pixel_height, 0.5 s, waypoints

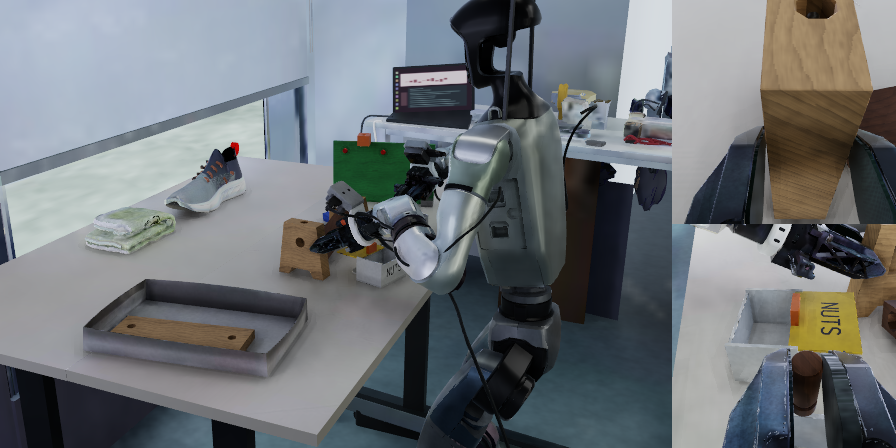R 123 439 1385, -53 27 -81, -83 2 55, 11. L -31 488 1283, -78 48 41, 47 1 88, 28. Camera 549, 0 33 94, 100 0 0

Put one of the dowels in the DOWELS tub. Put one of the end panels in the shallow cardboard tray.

R412208096502499500489 L321244063500499500472
